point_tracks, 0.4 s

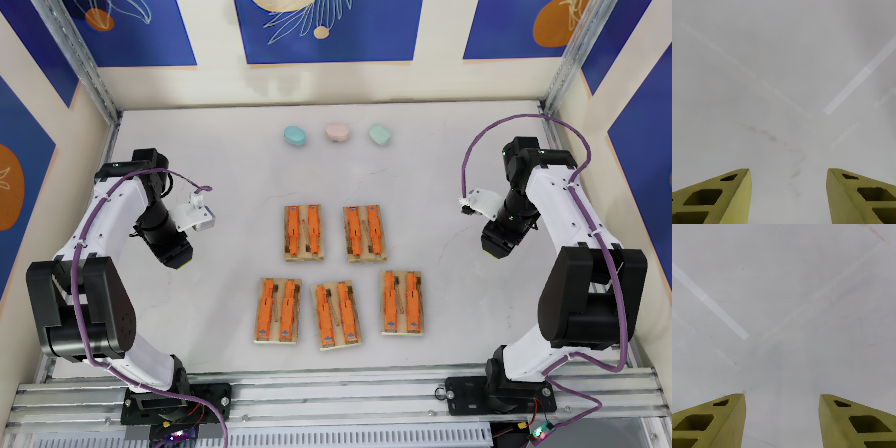R 328 38 953, 1 52 86, 63 -67 39, 36. L -324 60 956, 1 53 85, 64 65 -41, 35. Camera 954, -2 -51 -86
0: (518.3, 210.6, 0.850)
1: (492.5, 252.6, 0.942)
2: (506.4, 233.4, 0.964)
10: (154.9, 222.0, 0.854)
11: (182.1, 262.9, 0.945)
12: (168.3, 244.5, 0.967)

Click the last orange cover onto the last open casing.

done
